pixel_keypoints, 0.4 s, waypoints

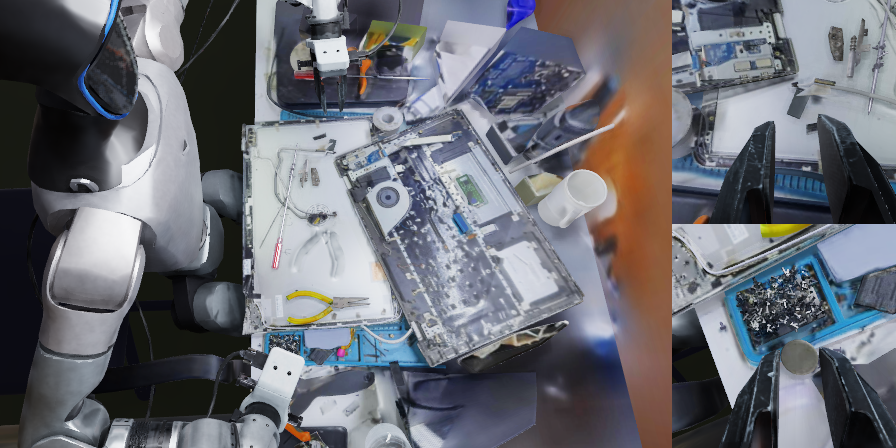R -84 225 661, 11 -26 96, 93 38 -1, 20. L -5 -202 737, 9 88 46, -99 13 -5, 20. Camera 712, 0 -32 -95

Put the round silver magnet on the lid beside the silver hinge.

R420803457438713465450720464 L490212500486328500506324500
